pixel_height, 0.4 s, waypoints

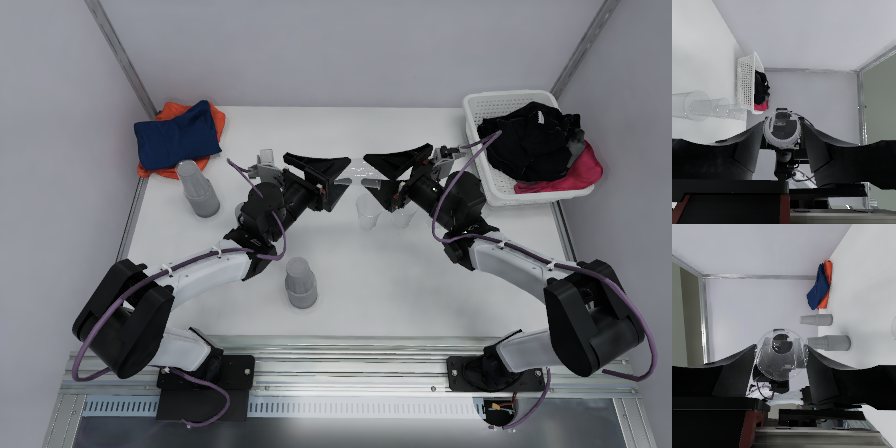R 75 670 492, -69 1 72, 1 100 -1, 78. L 18 674 488, 57 1 82, 1 -100 1, 58. Camera 951, 0 88 48, 100 0 0

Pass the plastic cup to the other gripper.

R370174275499498499492 L344174275500501500498
